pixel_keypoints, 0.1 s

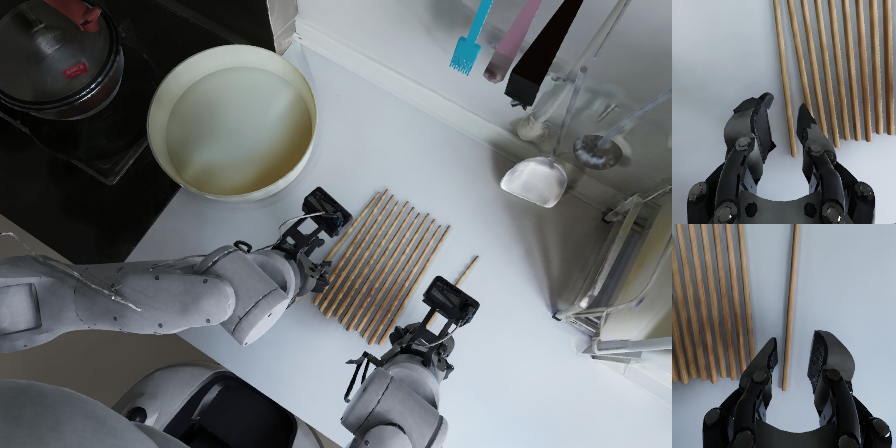R 142 173 787, 32 -19 93, 81 56 -16, 31. L -28 57 817, 34 -10 93, 73 65 -20, 20. Camera 852, 0 -28 -96

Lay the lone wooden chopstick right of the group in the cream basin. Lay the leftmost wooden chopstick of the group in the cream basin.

R577716507577653507602681508 L456583510494570510478550509
